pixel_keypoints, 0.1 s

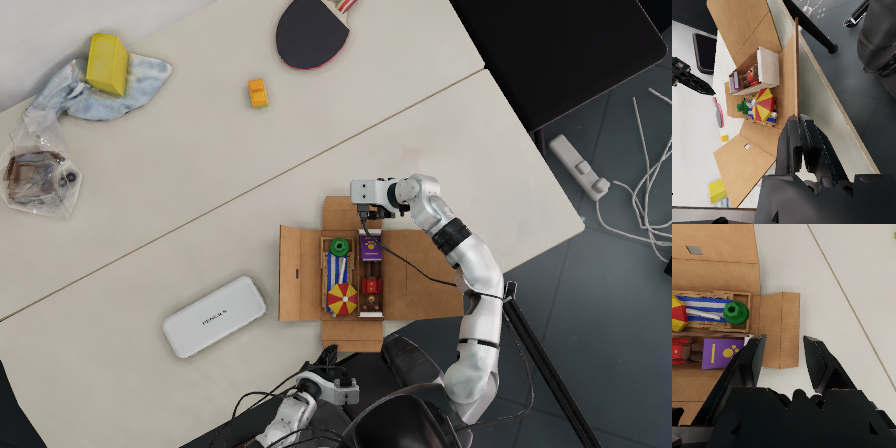R 55 -41 1293, -57 12 81, 1 -99 15, 41. L -4 253 1294, 43 -54 72, 0 80 60, 2. Camera 1354, 0 -14 -99

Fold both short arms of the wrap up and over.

R569450502530488502530440502 L471752500498691499498682501
